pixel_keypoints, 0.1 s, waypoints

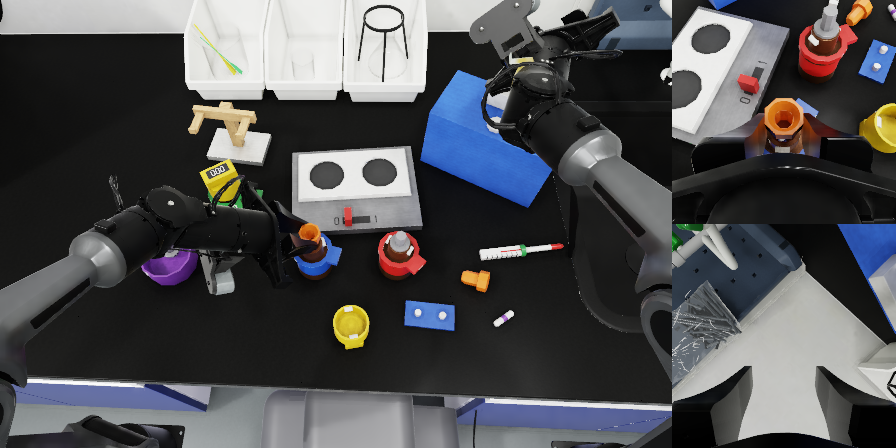R 297 -258 624, 40 -63 67, -66 31 69, 56. L -48 19 666, 69 10 72, 36 82 -45, 30. Camera 697, -4 -48 -87

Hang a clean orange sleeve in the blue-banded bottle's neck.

R704275502740198503689243499 L402516524471535531467520511
